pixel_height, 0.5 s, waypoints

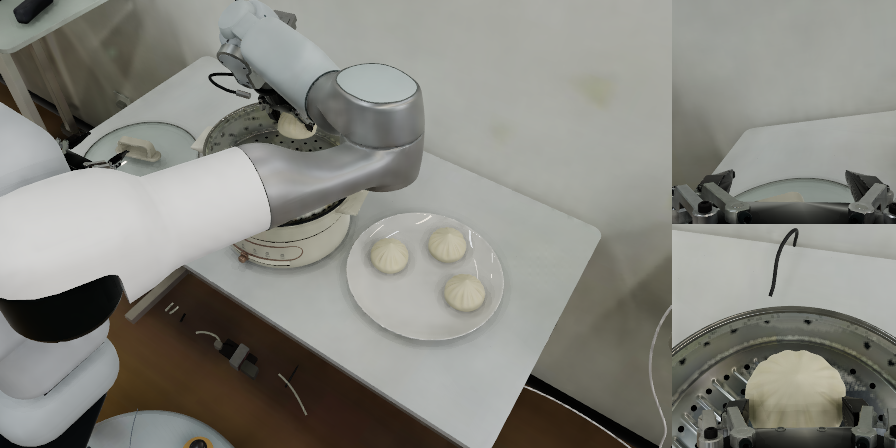R -80 743 898, 18 91 38, 90 0 -43, 68. L -483 806 917, 33 22 92, 90 23 -38, 90. Camera 966, 0 76 65, 100 0 0

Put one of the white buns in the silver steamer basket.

R297147166501500500492
